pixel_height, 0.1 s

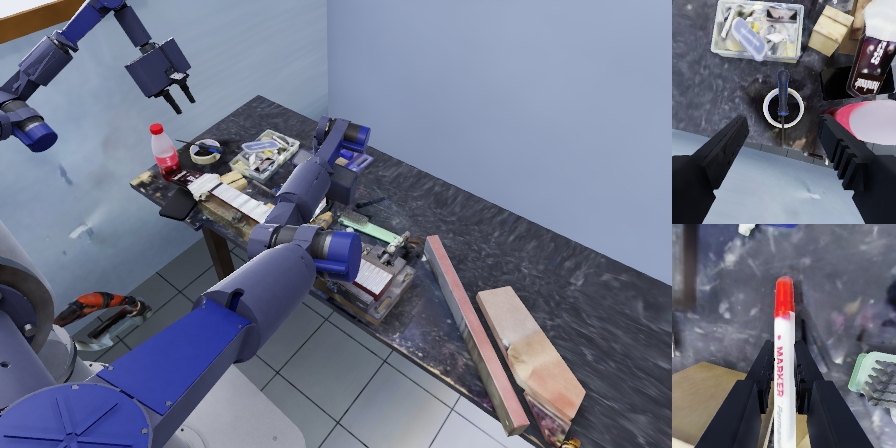R -27 782 800, -1 96 28, 89 14 -44, 13. L -404 642 1022, 40 90 -18, -41 0 -91, 50. Camera 806, 0 74 68, 100 0 0

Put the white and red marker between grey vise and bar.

R330194039508500496487 L184104164500500500499
